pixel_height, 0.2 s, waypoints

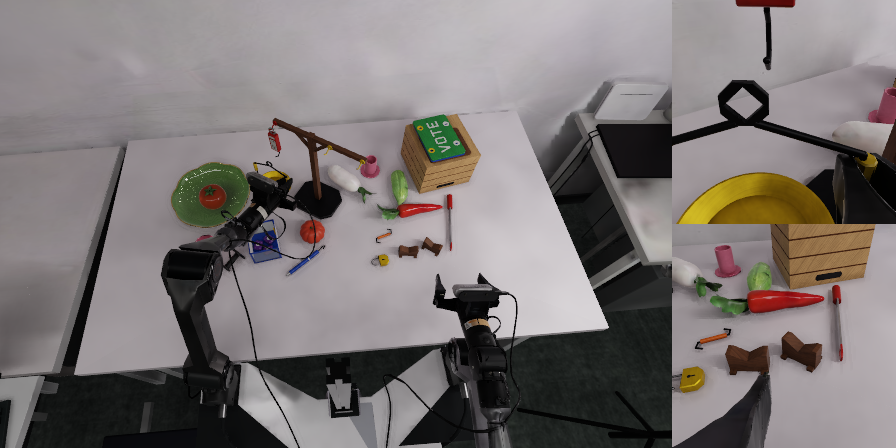R 284 902 341, -2 36 93, 100 3 1, 99. L -164 899 645, 47 21 86, 88 1 -48, 10. Camera 1034, -2 87 49, 100 3 0

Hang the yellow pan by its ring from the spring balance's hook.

R460280132 L291178145503503497490
